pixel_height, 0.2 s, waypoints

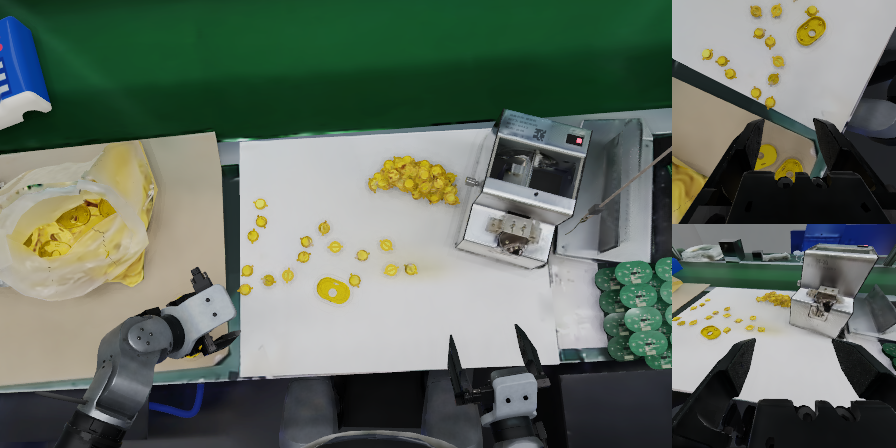R 150 752 -5, -15 33 93, 99 1 16, 82. L -206 783 28, 41 88 24, 48 2 -88, 54. Camera 851, -6 98 20, 100 6 0

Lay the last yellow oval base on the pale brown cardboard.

R484338099 L295294059497584500493
